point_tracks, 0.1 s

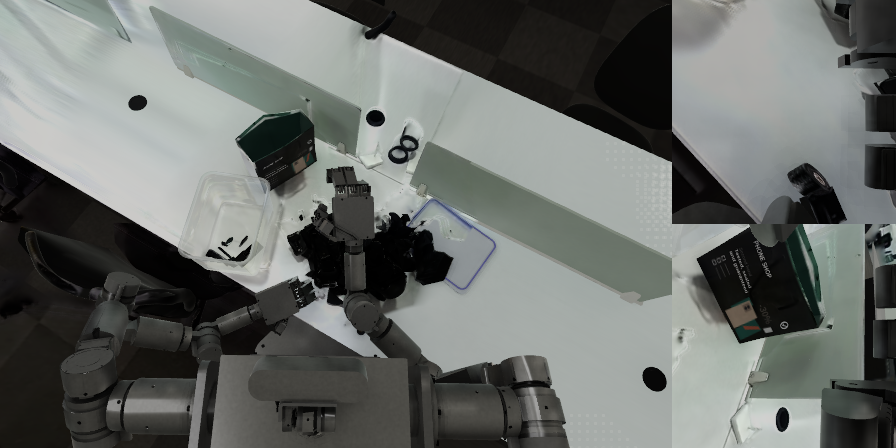R -14 -76 1076, -44 -31 84, -48 87 7, 54, tips -59 -60 141, -72 -121 139, -49 -140 138, -6 -90 63. L -133 240 1318, -2 21 98, 66 -73 17, 40, tips -57 84 127, -63 131 122, -40 156 128, -11 105 33. Camera 1348, 1 -35 -94
0: (352.6, 207.4, 0.975)
1: (337.4, 181.9, 1.073)
2: (323.7, 207.0, 1.078)
3: (-0.059, -0.060, 0.141)
4: (-0.072, -0.121, 0.139)
5: (-0.049, -0.140, 0.138)
6: (-0.006, -0.090, 0.063)
10: (291.1, 298.4, 1.201)
11: (300.6, 292.5, 1.324)
12: (287.7, 307.0, 1.313)
13: (-0.057, 0.084, 0.127)
14: (-0.063, 0.131, 0.122)
15: (-0.040, 0.156, 0.128)
16: (-0.011, 0.105, 0.033)

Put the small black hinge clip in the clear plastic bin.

0: (352.7, 207.3, 0.975)
1: (337.7, 181.4, 1.073)
2: (323.4, 207.4, 1.078)
3: (-0.059, -0.060, 0.140)
5: (-0.048, -0.140, 0.138)
10: (291.0, 299.1, 1.203)
11: (301.1, 292.7, 1.326)
12: (287.6, 307.7, 1.316)
13: (-0.057, 0.085, 0.126)
14: (-0.062, 0.130, 0.122)
16: (-0.011, 0.105, 0.032)
